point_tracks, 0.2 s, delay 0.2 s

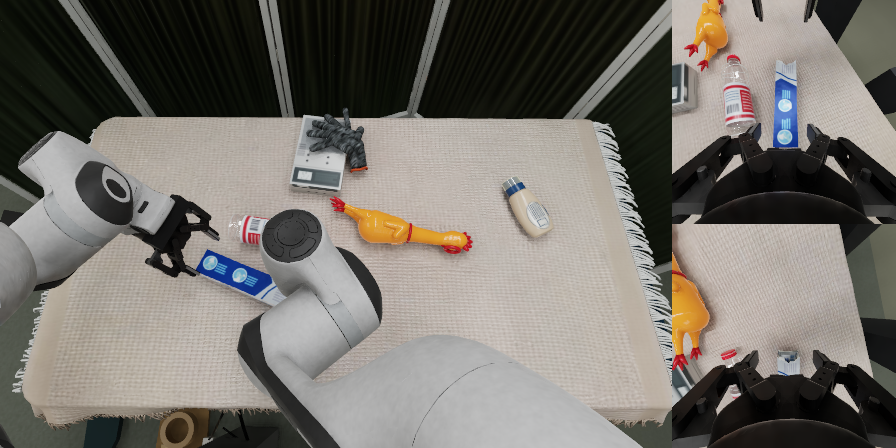R -51 136 733, 0 38 93, -39 85 -35, 85. L -267 60 770, 45 50 74, -38 85 -35, 71. Camera 849, 0 -38 -93
0: (304.9, 279.4, 0.622)
1: (320.4, 270.3, 0.751)
2: (297.9, 320.4, 0.714)
10: (156.7, 223.7, 0.681)
11: (192.2, 274.1, 0.754)
12: (215.1, 234.1, 0.786)

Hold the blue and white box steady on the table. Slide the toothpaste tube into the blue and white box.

0: (305.1, 279.6, 0.622)
1: (320.4, 270.4, 0.751)
2: (298.0, 320.4, 0.714)
10: (157.4, 223.5, 0.685)
11: (192.3, 273.8, 0.757)
12: (215.2, 234.1, 0.790)
